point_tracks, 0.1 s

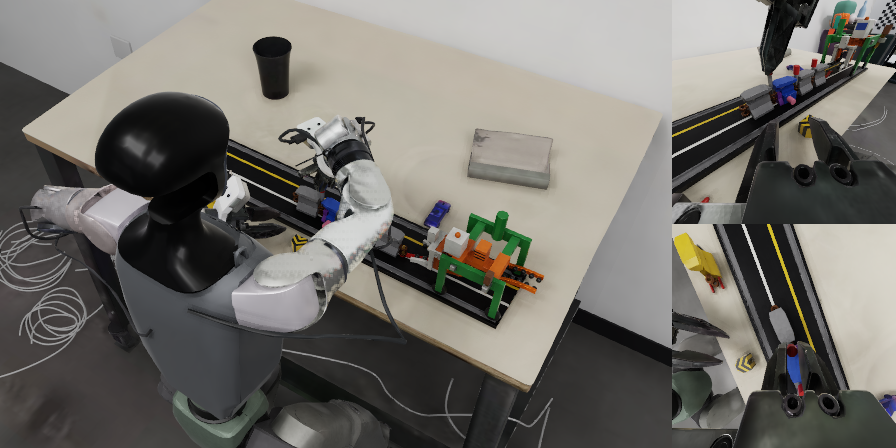R -24 -66 1209, -26 35 90, 80 -44 40, 10. L -103 -5 1188, 91 -1 41, 30 70 -65, 33. Camera 923, 0 -68 -73
0: (340.4, 157.0, 1.101)
1: (315.6, 190.4, 1.203)
2: (329.5, 183.3, 1.215)
10: (209.2, 222.1, 1.139)
11: (280.9, 232.0, 1.171)
12: (273.7, 211.0, 1.205)

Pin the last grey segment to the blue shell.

0: (340.5, 158.7, 1.103)
1: (318.0, 190.8, 1.207)
2: (327.2, 186.1, 1.215)
10: (209.2, 222.2, 1.139)
11: (281.0, 232.1, 1.171)
12: (273.7, 210.9, 1.205)
